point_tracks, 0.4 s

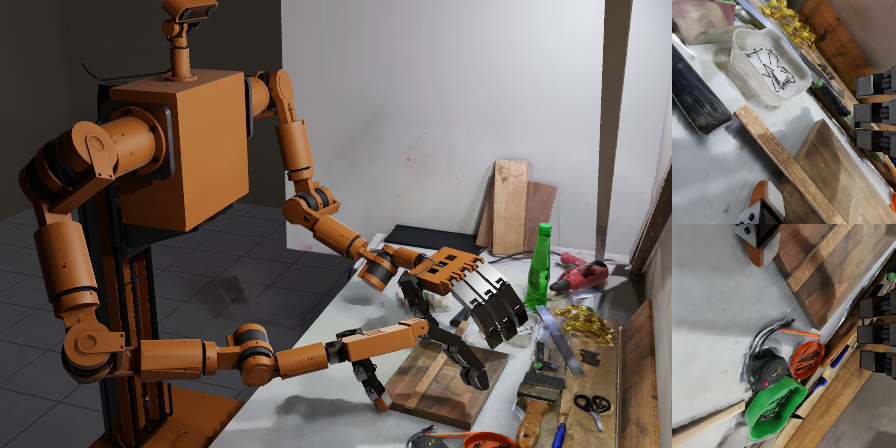R 137 336 1463, 12 99 10, -74 2 67, 114, tips -126 -32 147, -226 -162 111, -204 -195 108, -177 -221 95. L 280 243 1725, 25 89 38, 94 -13 -31, 114, tips -129 42 142, -207 171 112, -183 201 111, -153 226 99. Base. Camera 861, 0 -94 -34
0: (400.5, 338.2, 1.451)
1: (436.2, 403.6, 1.418)
2: (380.1, 394.2, 1.508)
3: (-0.126, -0.032, 0.147)
4: (-0.226, -0.162, 0.111)
5: (-0.204, -0.195, 0.108)
6: (-0.177, -0.221, 0.095)
10: (449.0, 285.6, 1.680)
11: (489.1, 328.3, 1.705)
12: (430.3, 333.7, 1.746)
13: (-0.129, 0.042, 0.142)
14: (-0.207, 0.171, 0.112)
15: (-0.183, 0.201, 0.111)
16: (-0.153, 0.226, 0.099)
base: (0.000, 0.000, 0.000)

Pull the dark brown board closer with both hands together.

0: (398.3, 322.3, 1.434)
1: (434.1, 388.3, 1.403)
2: (377.1, 379.2, 1.492)
3: (-0.127, -0.032, 0.147)
4: (-0.225, -0.162, 0.112)
6: (-0.176, -0.221, 0.095)
10: (451.4, 269.6, 1.668)
11: (487.7, 315.2, 1.697)
12: (428.5, 316.3, 1.738)
13: (-0.130, 0.041, 0.142)
14: (-0.207, 0.170, 0.113)
15: (-0.182, 0.201, 0.111)
16: (-0.153, 0.225, 0.099)
